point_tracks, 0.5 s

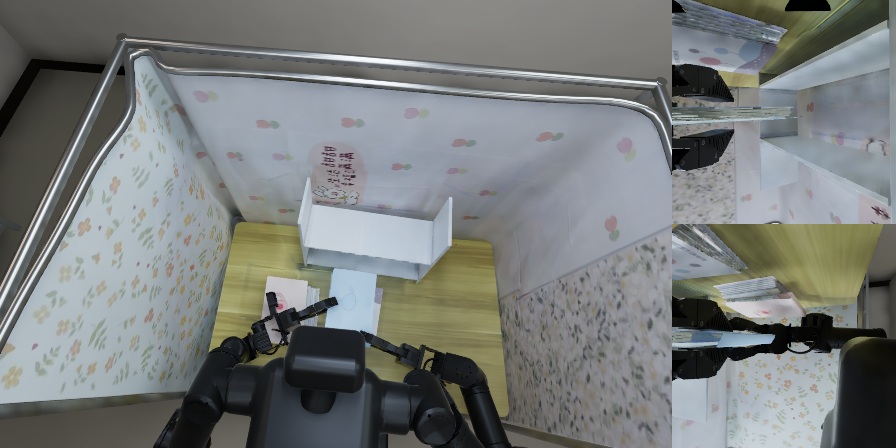R 82 349 1097, -92 -36 14, 2 -41 -91, 18. L -8 254 1136, 93 -33 16, 1 -40 -91, 36. Camera 1280, 2 -41 -91
0: (399.0, 352.6, 1.079)
1: (361.9, 337.2, 1.114)
2: (362.9, 335.8, 1.080)
10: (298.2, 317.1, 1.117)
11: (333.6, 301.3, 1.111)
12: (333.5, 304.8, 1.162)

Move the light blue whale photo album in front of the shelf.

0: (399.0, 352.6, 1.079)
1: (362.2, 336.9, 1.106)
2: (362.7, 336.1, 1.088)
10: (300.9, 315.7, 1.120)
11: (336.1, 301.0, 1.130)
12: (336.0, 302.3, 1.149)
